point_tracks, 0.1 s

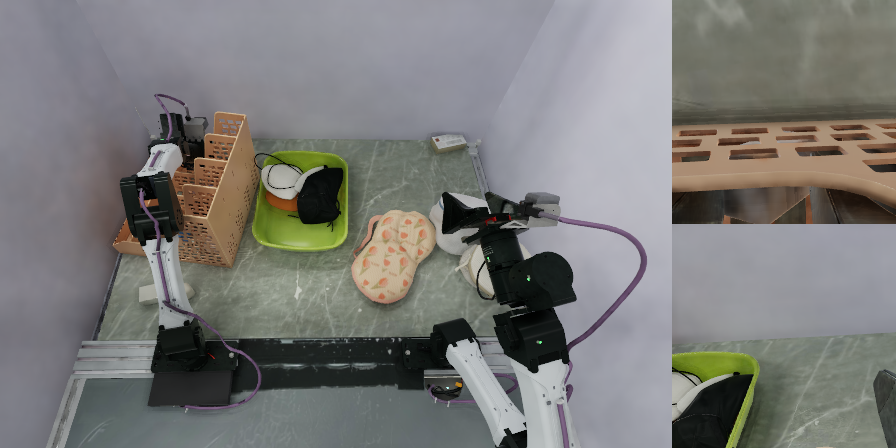R 244 -49 658, -15 -93 33, 95 -4 30, 90. L -409 -187 1169, 17 -14 98, 99 5 -16, 35. Camera 957, 4 -52 -85
0: (488.5, 260.9, 0.619)
1: (443.9, 197.8, 0.641)
2: (494.6, 196.6, 0.675)
10: (188.8, 165.6, 1.052)
11: (217.6, 166.3, 1.164)
12: (201.8, 165.9, 1.173)

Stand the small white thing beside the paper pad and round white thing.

0: (488.5, 261.0, 0.619)
1: (443.9, 197.8, 0.641)
2: (494.6, 196.6, 0.675)
10: (187.5, 166.3, 1.046)
11: (214.7, 167.8, 1.162)
12: (198.3, 166.7, 1.167)
